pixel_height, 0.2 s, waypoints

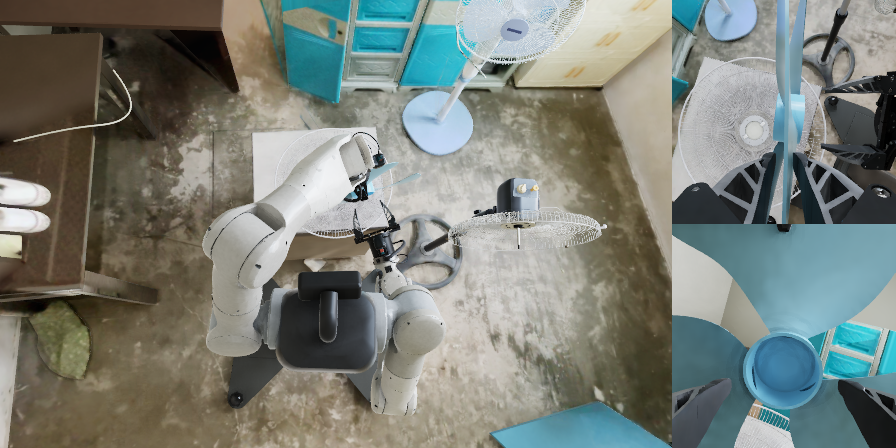R 177 1128 374, -33 -15 93, 92 -27 28, 81. L 123 983 409, 21 96 19, 35 11 -93, 13. Camera 1409, 6 96 27, 100 -7 0

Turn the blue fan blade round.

R371216272498500500502 L357180425501506501487
